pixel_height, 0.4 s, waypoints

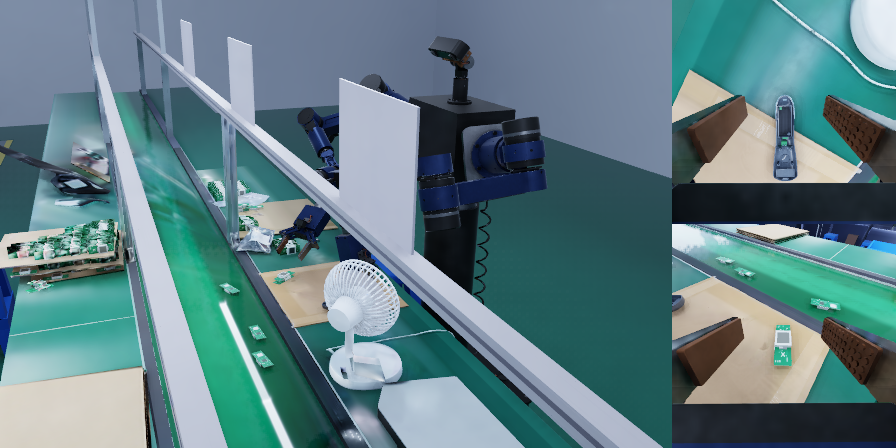R -142 771 1841, -48 54 -69, -83 -4 55, 74. L 73 778 1565, 20 97 -16, -60 0 -80, 74. Camera 846, 0 34 94, 100 0 0

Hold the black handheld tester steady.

R288254077500500500501 L364299067500500500502
